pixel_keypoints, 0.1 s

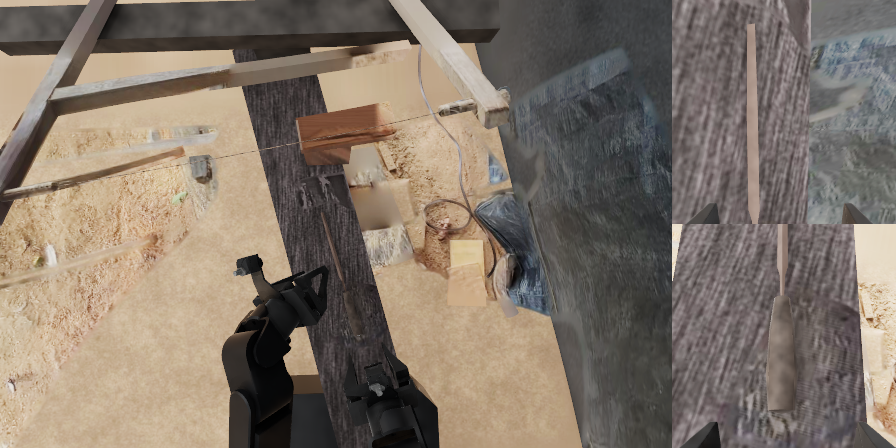R 53 218 649, -21 -60 77, 96 -29 4, 54. L -40 86 657, 44 -52 73, 73 -26 -63, 48. Camera 751, 1 -7 -100

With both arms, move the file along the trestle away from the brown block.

R554801505512703505551685504 L438648495491566496465577492
